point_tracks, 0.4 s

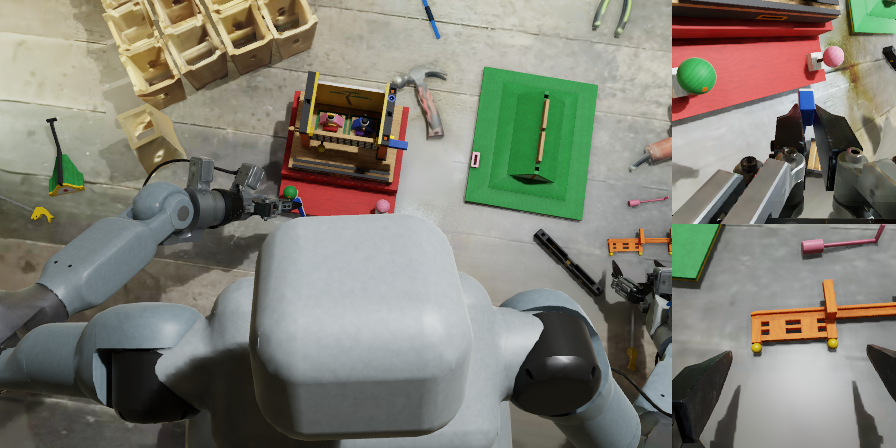R 627 80 1511, 0 -59 80, 100 0 0, 88. L -78 -38 1417, 73 -5 68, 67 18 -72, 8. Camera 1544, 0 -17 -99
0: (655.0, 300.8, 1.414)
1: (608.8, 262.1, 1.511)
2: (660.0, 261.9, 1.511)
10: (246.8, 206.5, 1.335)
11: (301.2, 205.7, 1.406)
12: (292.0, 203.4, 1.427)

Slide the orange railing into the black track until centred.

0: (654.8, 300.7, 1.414)
1: (608.9, 262.0, 1.511)
2: (659.8, 261.9, 1.511)
10: (235.3, 176.1, 1.321)
11: (292.9, 180.2, 1.385)
12: (288.3, 174.7, 1.398)
